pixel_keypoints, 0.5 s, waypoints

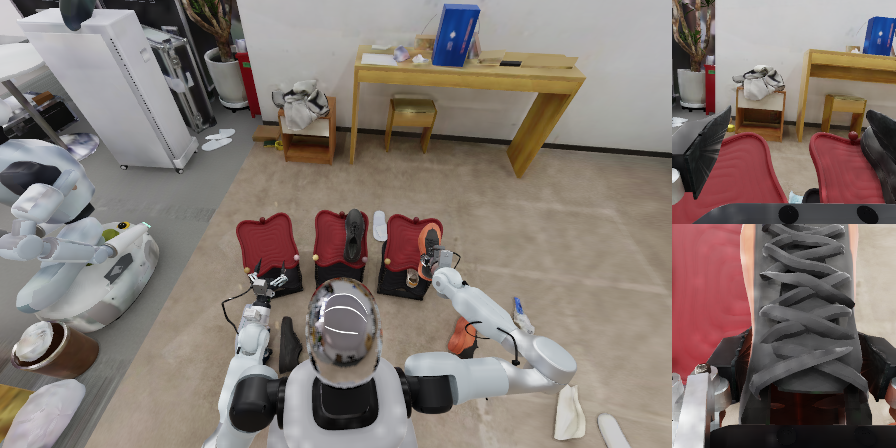R 436 141 1299, 13 -21 97, 99 8 -12, 62. L -253 142 1130, 11 -87 47, 99 5 -14, 94. Camera 1557, 0 -64 -77

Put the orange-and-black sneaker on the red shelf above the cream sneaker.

R597541568587527560597530564
